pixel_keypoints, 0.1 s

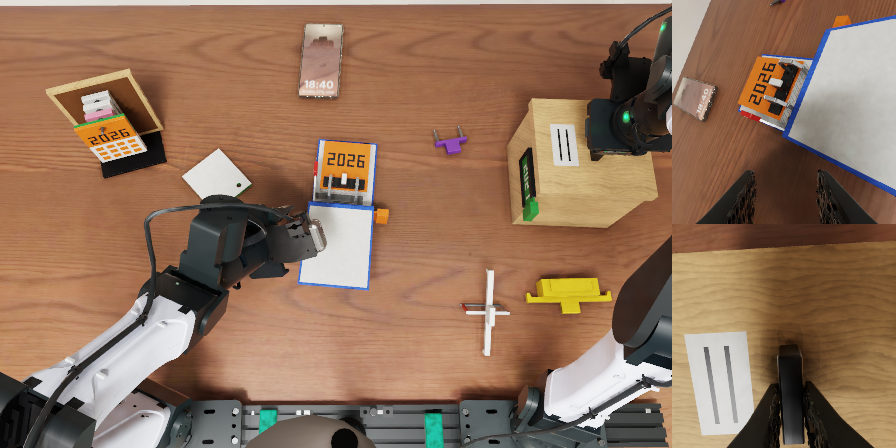R 378 -119 806, 1 9 100, 100 4 -1, 12. L -69 -4 824, 50 -39 77, 31 92 26, 31. Camera 883, 0 -34 -94

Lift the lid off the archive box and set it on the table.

R805343500753377500767378500 L417530501463499509447460515
